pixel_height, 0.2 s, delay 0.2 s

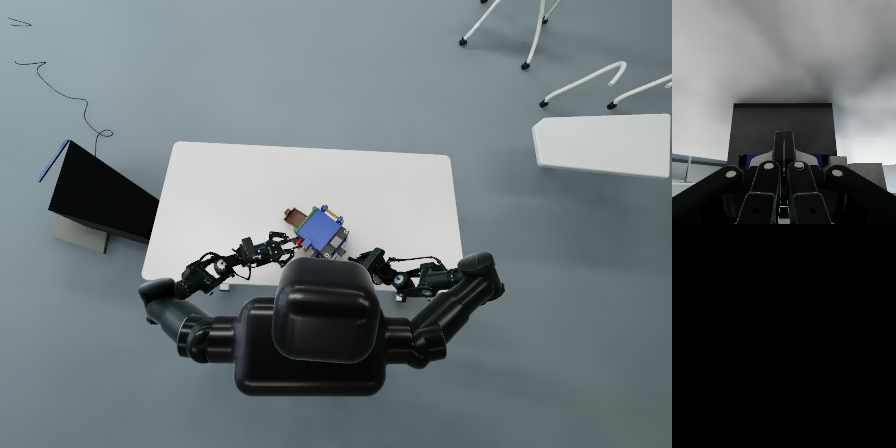R 70 1215 262, -55 70 45, -63 0 -78, 3. L -122 1163 313, 90 24 37, 38 0 -92, 29. Camera 1283, 1 95 31, 100 -1 0

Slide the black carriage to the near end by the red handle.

R351260068500500500499 L300246119499502500499
